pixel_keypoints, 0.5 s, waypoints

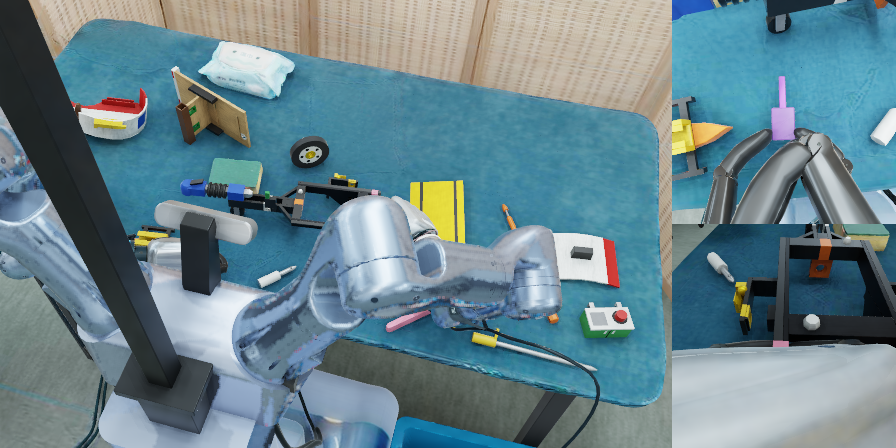R 57 17 1260, -89 21 40, 8 -80 59, 4, tips -3 101 102, -23 107 135, -25 80 84, -39 82 69, -57 80 62. L -231 52 1221, 17 14 98, 94 29 -20, 18, tips 24 95 111, 55 110 137, 46 80 85, 53 84 62, 67 80 48. Camera 1058, 1 -59 -80

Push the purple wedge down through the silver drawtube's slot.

R591494500530519501531508499t500500500i500500500 L343450480364504475353504469
